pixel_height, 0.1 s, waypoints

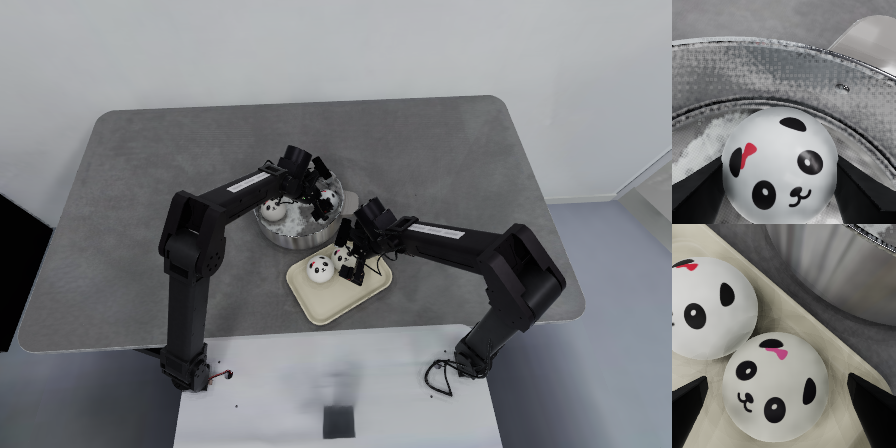R 28 825 366, -48 87 14, 28 0 96, 91. L -32 825 530, 49 83 26, 49 -1 -87, 60. Camera 855, 0 87 49, 100 0 0

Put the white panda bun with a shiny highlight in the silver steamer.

R347257028499500501497 L325201027501498500484
